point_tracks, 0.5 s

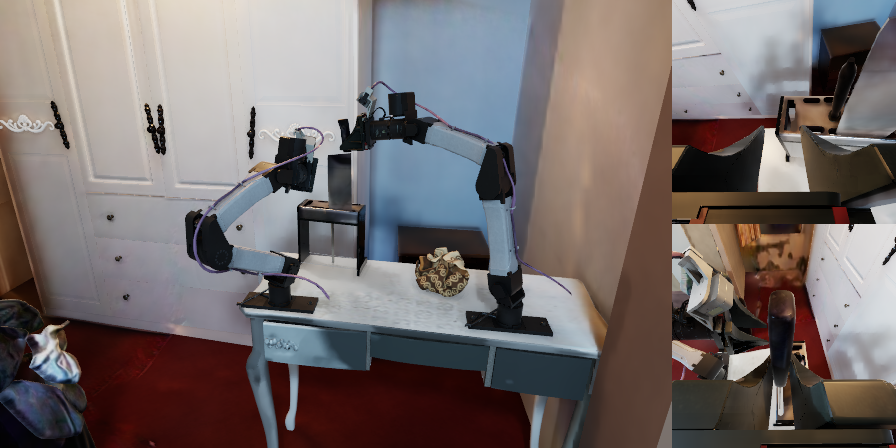R 24 -235 1363, -95 0 33, 30 -36 88, 16. L -103 -125 1400, 14 -16 98, 98 20 -10, 41. Camera 674, 0 -94 -35
0: (383.7, 142.4, 1.324)
1: (342.4, 146.0, 1.347)
2: (345.9, 143.5, 1.379)
10: (293.5, 186.4, 1.282)
11: (312.1, 185.0, 1.396)
12: (292.6, 181.2, 1.403)

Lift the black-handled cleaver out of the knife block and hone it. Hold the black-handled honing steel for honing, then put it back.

0: (386.0, 143.4, 1.320)
1: (345.3, 145.6, 1.350)
2: (347.2, 144.1, 1.368)
10: (293.5, 186.3, 1.282)
11: (312.3, 184.9, 1.396)
12: (292.6, 181.2, 1.403)
